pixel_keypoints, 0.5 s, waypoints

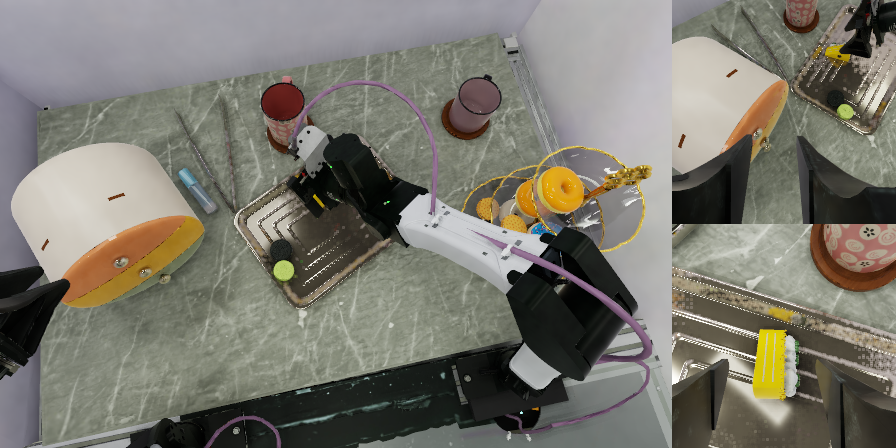R -48 -83 727, -66 -31 68, 58 -79 21, 67. L -305 59 384, 32 -71 62, 93 35 -9, 34. Camera 761, 0 -26 -97

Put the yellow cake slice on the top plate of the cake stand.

R516474573466473566488429562 L115757501233600500185570501
